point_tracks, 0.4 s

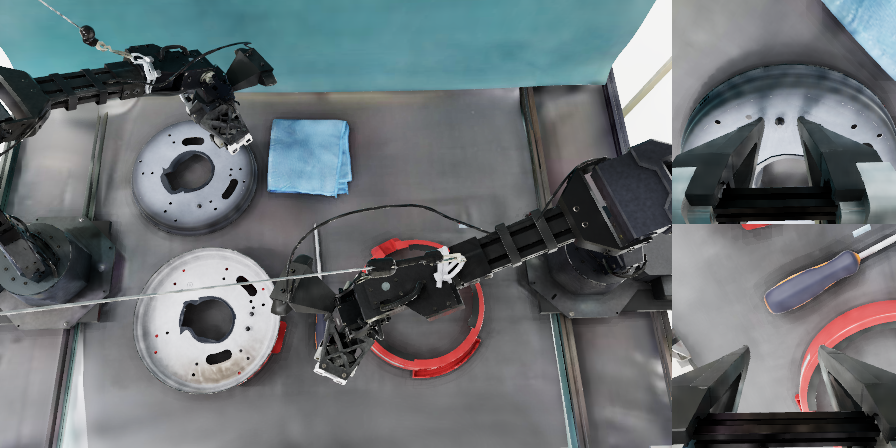R 10 176 828, -17 40 90, 39 -81 44, 52. L -214 -162 1029, -1 34 94, 66 70 -26, 25. Camera 958, 1 -34 -94
0: (358.5, 319.4, 0.720)
1: (333.3, 360.0, 0.813)
2: (351.3, 317.8, 0.844)
10: (210.0, 104.1, 0.917)
11: (230.6, 146.8, 1.024)
12: (216.3, 131.2, 1.035)

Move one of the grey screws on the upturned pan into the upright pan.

0: (405.7, 328.7, 0.738)
1: (378.9, 368.9, 0.830)
2: (401.8, 330.3, 0.860)
10: (210.2, 104.0, 0.917)
11: (230.6, 146.6, 1.024)
12: (216.6, 131.3, 1.035)
